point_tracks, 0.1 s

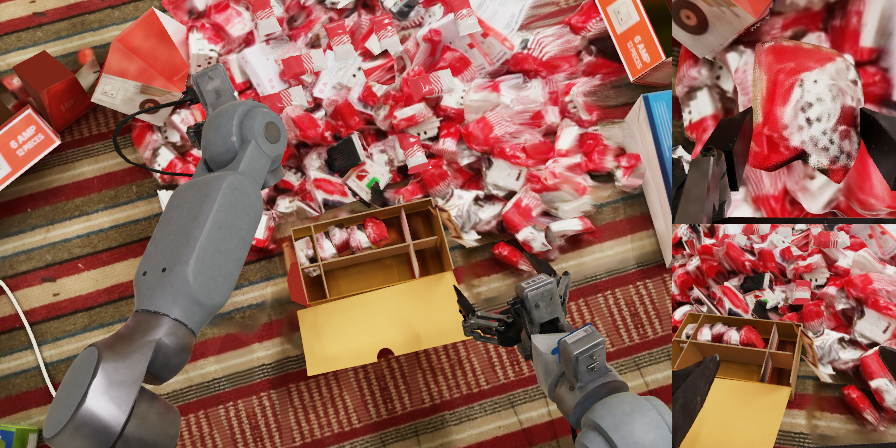R 196 58 1123, -35 -56 75, 91 -40 12, 101. L -173 -156 1306, -22 -20 95, 89 -44 12, 62. Camera 1328, 0 -26 -97
0: (538.3, 330.4, 1.033)
1: (447.0, 288.9, 1.115)
2: (530.8, 250.1, 1.130)
10: (228.5, 127.2, 1.191)
11: (244.7, 107.9, 1.311)
12: (194.8, 131.2, 1.301)

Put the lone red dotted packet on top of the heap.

10: (226.9, 126.4, 1.191)
11: (245.1, 105.2, 1.310)
12: (190.5, 131.2, 1.300)
